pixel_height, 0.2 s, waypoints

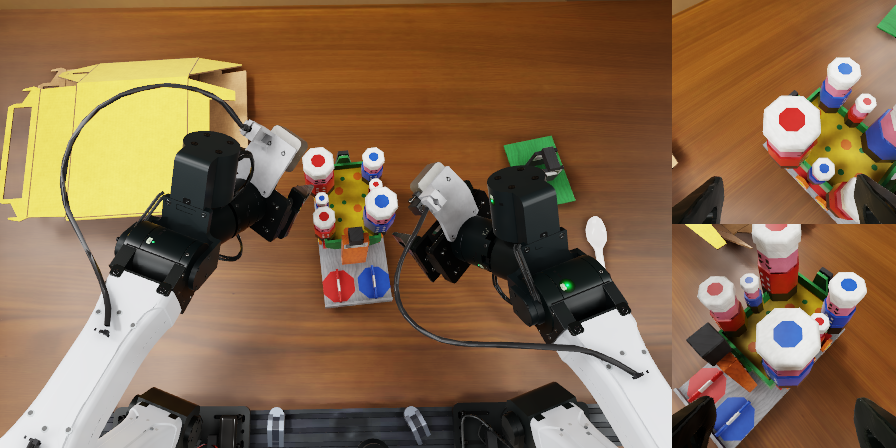R 106 710 237, -57 67 48, 65 1 76, 68. L -68 697 292, 47 65 60, 79 0 -61, 66. Camera 917, 0 95 31, 100 0 0

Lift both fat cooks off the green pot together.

R415216218504498502499 L287178220500501500499
